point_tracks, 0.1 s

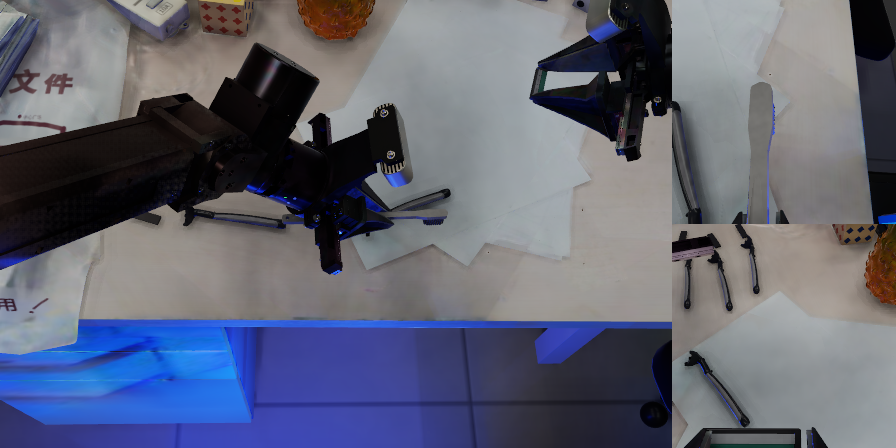R 199 -128 638, -81 2 58, 31 -84 45, 37. L 45 -8 694, 74 30 60, 7 86 -50, 10. Camera 697, 5 -44 -89
0: (695.7, 66.5, 0.568)
1: (545.6, 109.4, 0.625)
2: (555.8, 63.1, 0.650)
10: (287.9, 175.8, 0.622)
11: (382.6, 228.9, 0.687)
12: (379.7, 203.7, 0.701)

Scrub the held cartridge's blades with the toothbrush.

0: (647.3, 77.8, 0.573)
1: (508.7, 115.3, 0.639)
2: (510.9, 98.3, 0.647)
10: (239.1, 122.9, 0.591)
11: (345.5, 179.1, 0.655)
12: (345.6, 161.1, 0.664)
